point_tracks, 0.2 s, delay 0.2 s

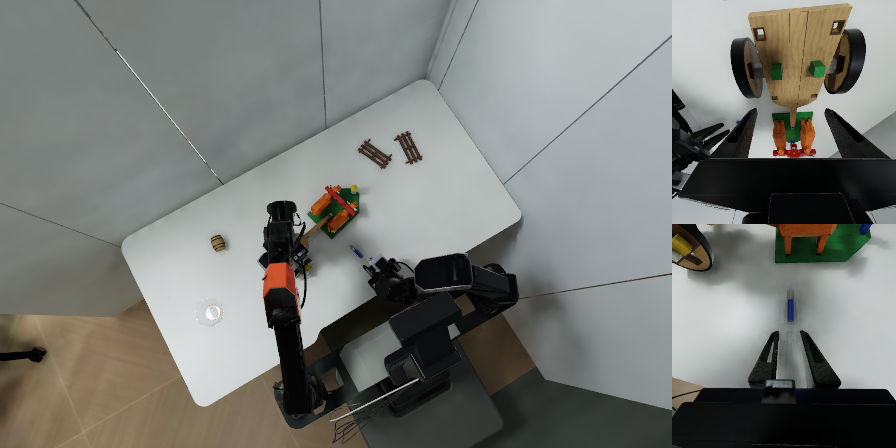R 105 125 1438, -55 -38 75, 70 -70 16, 25. L -124 62 1370, 6 17 98, -66 -73 17, 85. Camera 1462, 0 -22 -98
0: (394.2, 282.3, 1.348)
1: (364.7, 269.1, 1.434)
2: (374.6, 258.9, 1.441)
10: (287.6, 239.5, 1.252)
11: (283.0, 231.9, 1.379)
12: (305.8, 258.1, 1.361)

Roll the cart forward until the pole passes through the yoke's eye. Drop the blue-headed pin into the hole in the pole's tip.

0: (394.0, 282.3, 1.348)
1: (364.2, 269.1, 1.433)
2: (374.3, 258.7, 1.441)
10: (285.1, 239.6, 1.261)
11: (280.2, 232.3, 1.388)
12: (304.1, 257.3, 1.371)
